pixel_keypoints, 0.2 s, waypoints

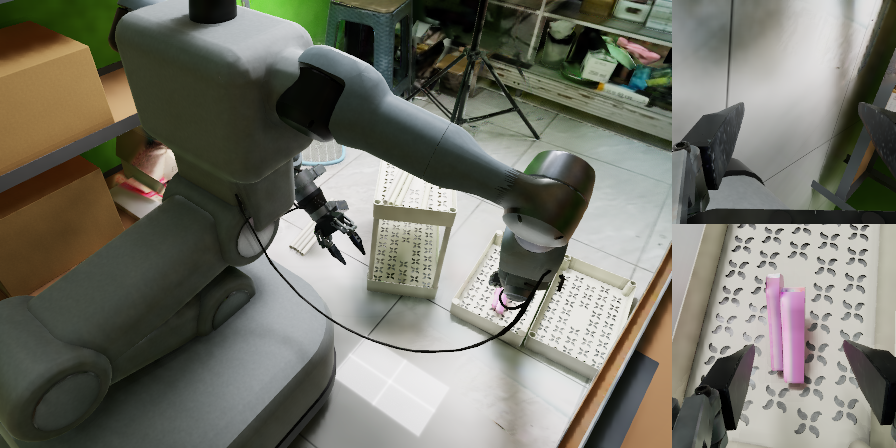R 446 167 1237, 23 26 94, 92 27 -30, 59. L 43 82 1180, 58 81 9, 62 -38 -69, 72. Camera 1054, 0 -74 -67

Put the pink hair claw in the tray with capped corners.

R680566480656569483691584482 L489491500528541502507557498
